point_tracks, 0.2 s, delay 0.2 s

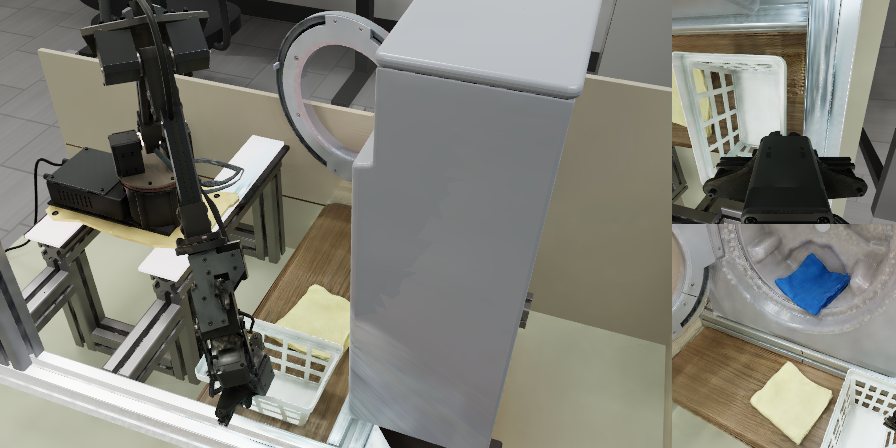R -98 189 783, 7 61 79, -35 76 -55, 7. Camera 705, 0 -77 -64
0: (227.0, 343.0, 0.688)
1: (253.0, 383.5, 0.790)
2: (243.0, 405.1, 0.776)

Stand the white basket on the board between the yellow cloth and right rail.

0: (227.3, 343.8, 0.689)
1: (256.3, 377.7, 0.796)
2: (240.1, 412.8, 0.771)
